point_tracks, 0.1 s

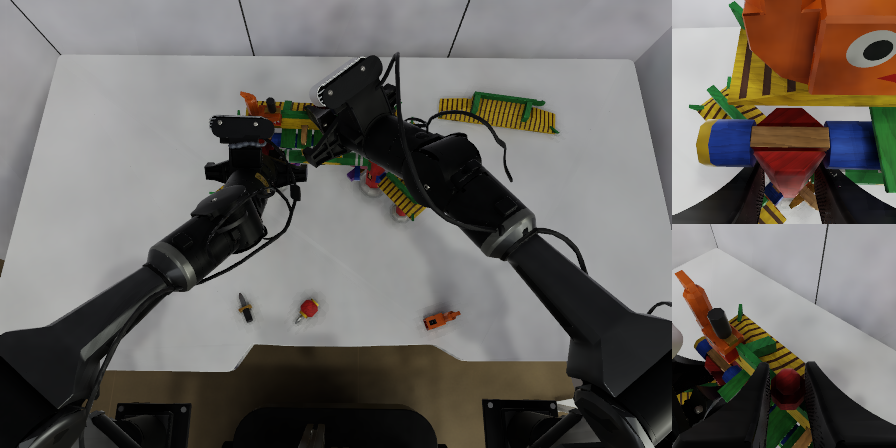R -21 -157 580, -59 -46 66, 74 -64 22, 20. L -113 -110 681, 2 -48 88, 100 2 -1, 30. Camera 750, 0 -29 -96
0: (379.0, 136.7, 0.500)
1: (309.4, 116.2, 0.575)
2: (331.5, 99.2, 0.584)
10: (250.2, 184.8, 0.575)
11: (280.7, 155.0, 0.681)
12: (249.1, 154.4, 0.681)

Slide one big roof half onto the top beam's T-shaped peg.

0: (380.1, 141.5, 0.498)
1: (315.6, 116.3, 0.576)
2: (326.7, 107.6, 0.580)
10: (250.3, 184.4, 0.575)
11: (270.5, 154.5, 0.680)
12: (257.9, 154.4, 0.680)
